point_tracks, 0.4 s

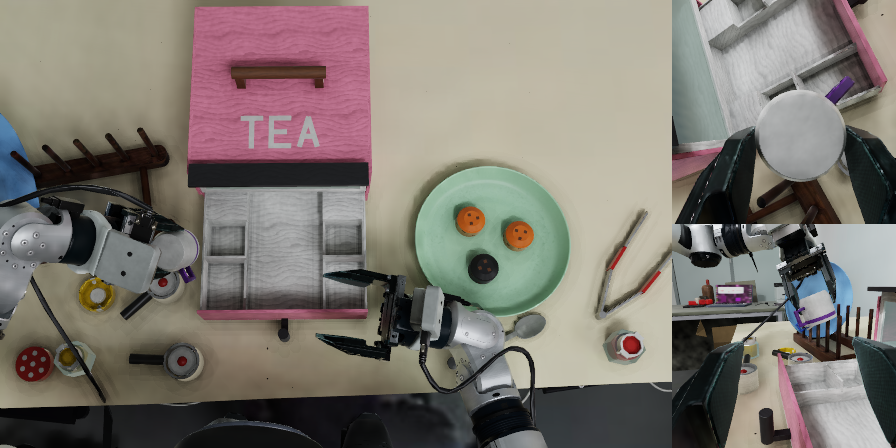R -7 90 820, -95 -23 -22, 16 -94 30, 61. L -185 28 828, 60 14 79, -34 93 10, 45. Camera 930, 0 -27 -96
0: (431.7, 328.5, 0.846)
1: (324.0, 343.5, 0.807)
2: (335.8, 271.0, 0.832)
10: (72.3, 235.8, 0.733)
11: (158.4, 276.9, 0.831)
12: (177.4, 221.8, 0.825)

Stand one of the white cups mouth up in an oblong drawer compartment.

0: (430.4, 327.9, 0.845)
1: (322.8, 344.6, 0.807)
2: (333.9, 271.3, 0.831)
10: (99.1, 250.0, 0.771)
11: (211.3, 275.9, 0.817)
12: (213.8, 257.6, 0.820)
